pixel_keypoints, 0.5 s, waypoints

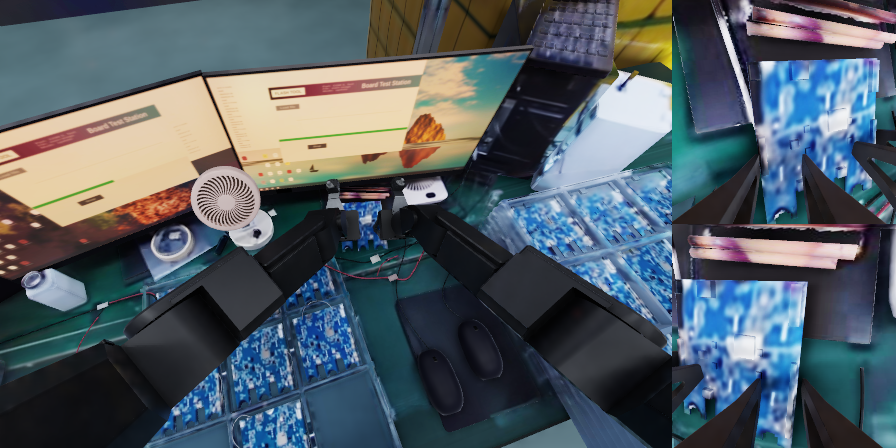R 117 10 758, -35 12 93, 93 -3 35, 32. L 24 12 750, 27 8 96, 96 -10 -26, 32. Base. Camera 677, 0 -51 -86

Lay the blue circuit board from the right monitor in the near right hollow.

R568497498531506496552505500 L501502500526505499503509501 B499500500
